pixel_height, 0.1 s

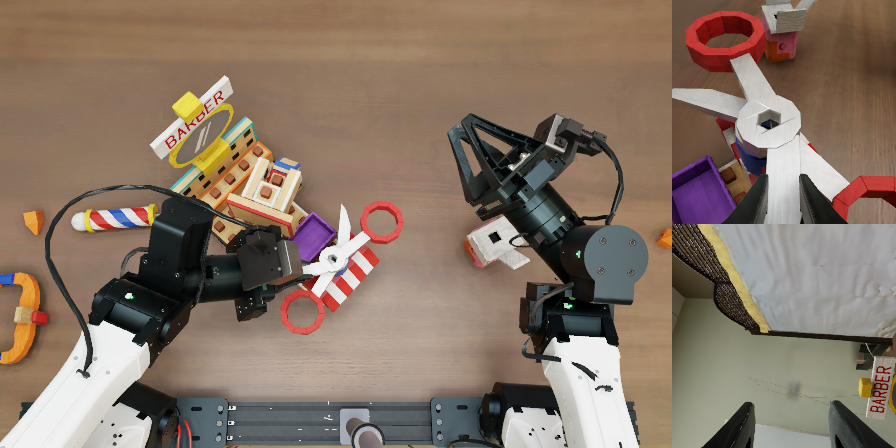R 144 548 271, -66 -20 72, -16 98 12, 38. L -38 738 162, 85 50 18, 22 -3 -98, 16. Camera 896, 1 96 29, 100 -1 0

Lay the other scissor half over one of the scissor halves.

R466134347493498507501 L303268160503500499484
